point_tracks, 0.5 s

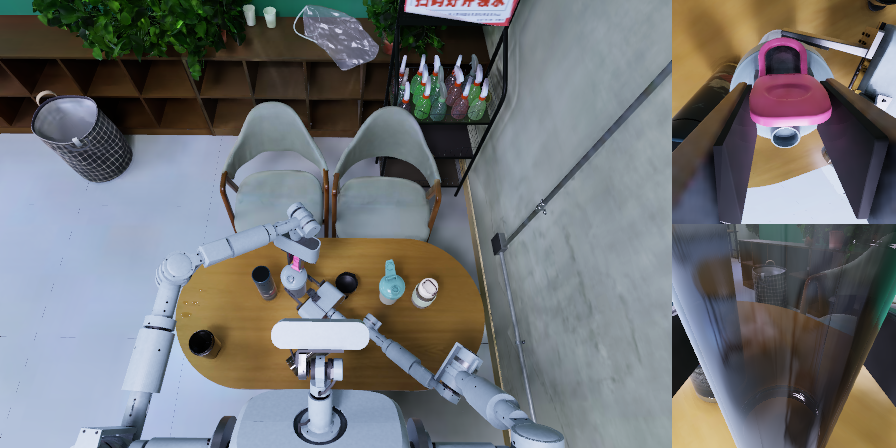R -147 216 1457, -73 -53 43, 68 -66 33, 81. L -136 132 1347, -8 55 83, 89 42 -19, 33. Camera 1526, 0 -46 -89
0: (319.3, 302.7, 1.406)
1: (286.3, 292.4, 1.440)
2: (305.7, 272.9, 1.474)
10: (296.2, 244.8, 1.247)
11: (302.9, 266.1, 1.342)
12: (289.5, 259.3, 1.352)

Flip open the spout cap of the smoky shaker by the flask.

0: (319.0, 303.7, 1.405)
1: (290.0, 289.4, 1.447)
2: (301.5, 277.8, 1.467)
10: (299.5, 241.7, 1.259)
11: (306.7, 264.8, 1.350)
12: (290.4, 256.5, 1.362)
